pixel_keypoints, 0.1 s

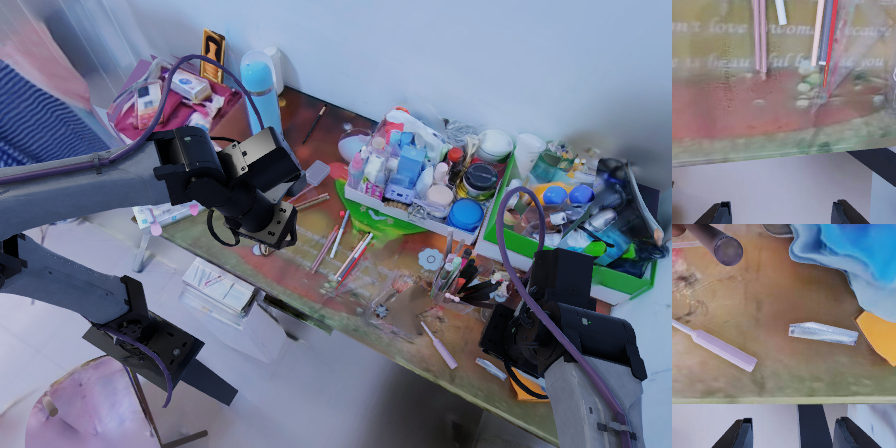R 258 181 628, 11 29 95, 88 41 -23, 26. L -90 20 693, 32 38 87, 86 27 -44, 33. Camera 800, 0 -50 -87

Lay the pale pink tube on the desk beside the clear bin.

done
